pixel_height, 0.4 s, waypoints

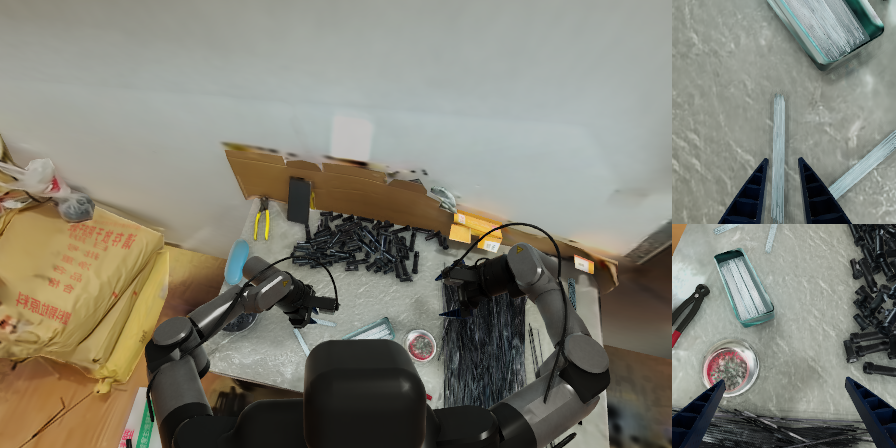R 311 1141 417, -59 81 0, 0 0 100, 98. L -43 1253 391, 42 90 -6, -16 0 -99, 23. Camera 1313, 1 87 49, 100 -2 0

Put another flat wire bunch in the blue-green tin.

R442296172500500500499 L309315059500506500501
